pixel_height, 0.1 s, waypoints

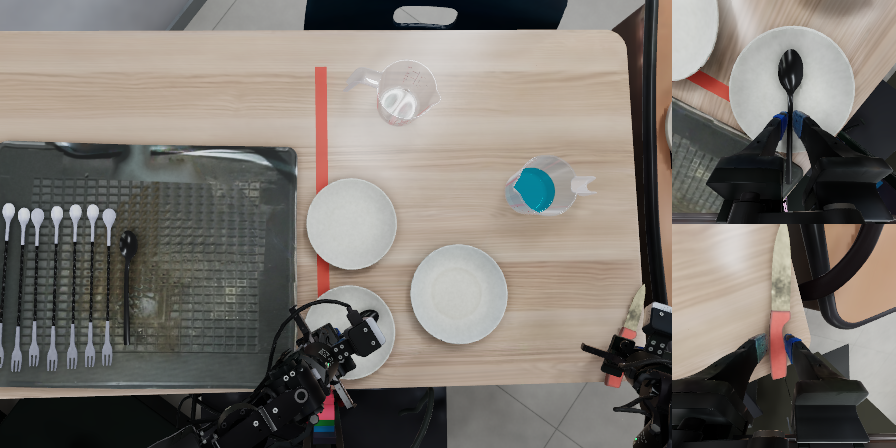R 505 841 -139, 27 95 16, 93 -21 -31, 19. L 36 830 -120, 31 93 18, 51 0 -86, 6. Camera 857, 4 100 7, 100 -4 0

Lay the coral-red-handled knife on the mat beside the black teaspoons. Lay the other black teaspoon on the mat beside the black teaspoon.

R624348016500501500481 L337340032499500501494
